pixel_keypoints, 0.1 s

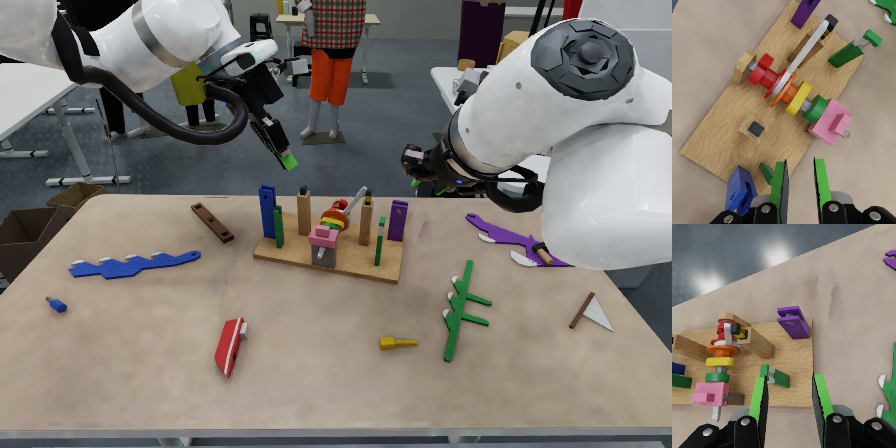R 152 -67 611, -9 14 99, 94 33 3, 36. L -94 -121 719, 48 76 44, 40 26 -88, 22. Camera 557, 2 -79 -61

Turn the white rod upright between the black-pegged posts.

R650400498595432494626450496 L425328513463413515457408508
